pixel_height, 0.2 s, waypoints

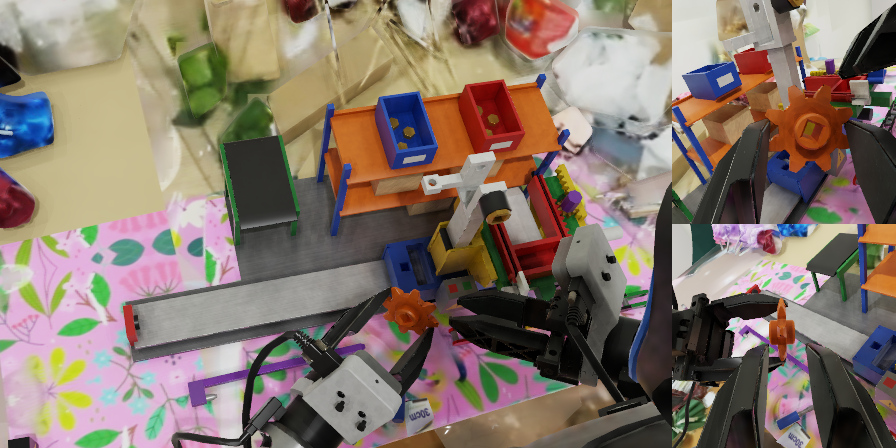R 160 565 211, -88 33 33, 45 37 82, 21. L 112 588 214, 64 -5 77, 75 26 -60, 42. Camera 715, 9 89 45, 100 -10 0

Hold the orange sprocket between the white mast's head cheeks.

R458318147499500499501 L403318127500500500481
